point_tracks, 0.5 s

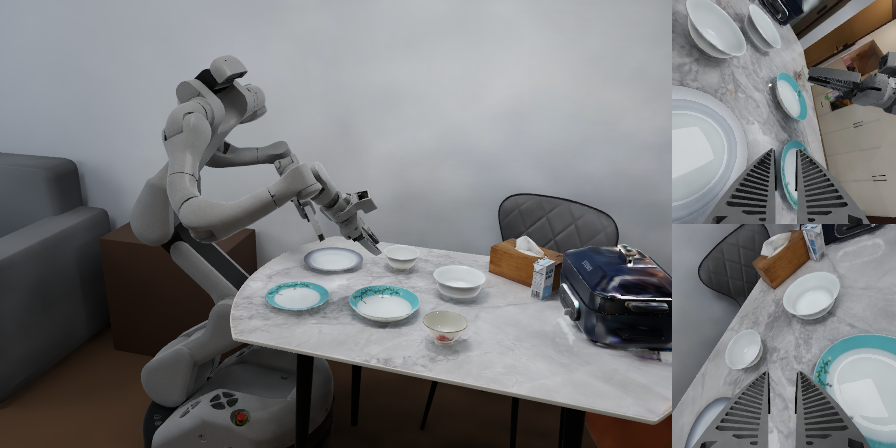R 118 67 1845, 54 55 63, 12 70 -71, 34. L -53 34 2013, 34 72 -60, -25 -55 -80, 27. Camera 851, 0 -94 -34
0: (354.4, 224.2, 1.769)
1: (374.2, 239.8, 1.864)
2: (377.1, 253.1, 1.825)
10: (307.9, 208.3, 2.085)
11: (317.7, 230.5, 1.995)
12: (321.6, 238.2, 2.032)

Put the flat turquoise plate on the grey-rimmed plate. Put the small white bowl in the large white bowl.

0: (381.7, 222.3, 1.807)
1: (393.8, 238.3, 1.910)
2: (397.6, 250.7, 1.876)
10: (301.7, 221.8, 2.064)
11: (307.4, 245.1, 1.971)
12: (309.4, 253.1, 2.002)
